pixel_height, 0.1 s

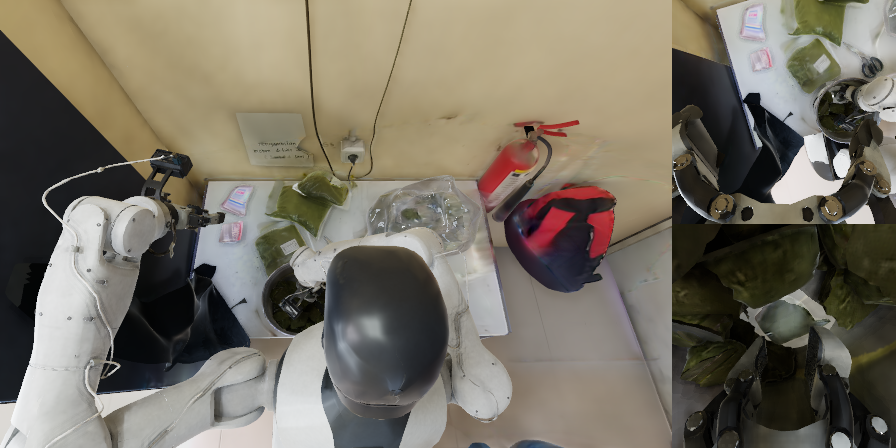R -73 1141 270, -7 100 -3, -76 -3 65, 36. L -301 675 333, 12 84 53, 97 0 -23, 120. Camera 1183, 1 91 41, 100 -2 0

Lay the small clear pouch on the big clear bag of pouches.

R309290043498528506494
